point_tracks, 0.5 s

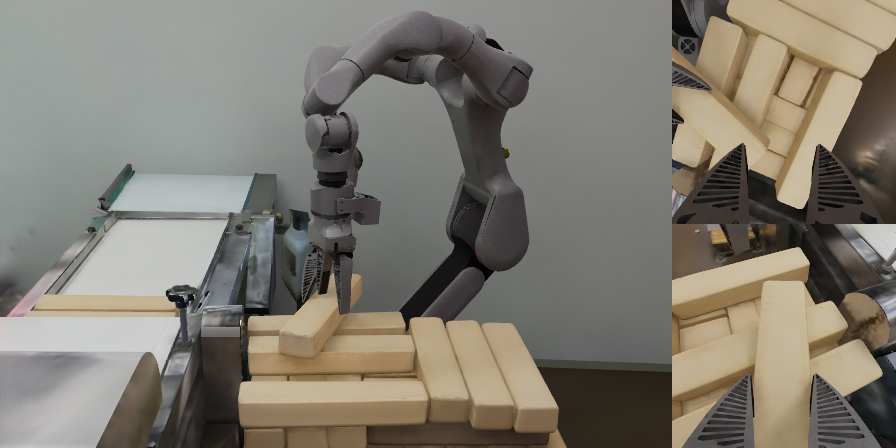R -28 170 1683, -14 98 -14, -95 -10 29, 77. L -6 146 1477, 0 94 34, 43 31 -85, 90. Camera 876, 0 -94 -34
0: (331.3, 247.0, 1.699)
1: (344.1, 302.0, 1.669)
2: (303.5, 296.5, 1.697)
10: (333.1, 241.3, 1.436)
11: (345.2, 308.9, 1.430)
12: (321.6, 287.3, 1.523)

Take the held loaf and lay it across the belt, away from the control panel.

0: (332.4, 232.2, 1.699)
1: (344.2, 286.8, 1.670)
2: (305.7, 281.8, 1.696)
10: (333.1, 241.3, 1.436)
11: (345.2, 308.9, 1.430)
12: (321.7, 287.3, 1.523)
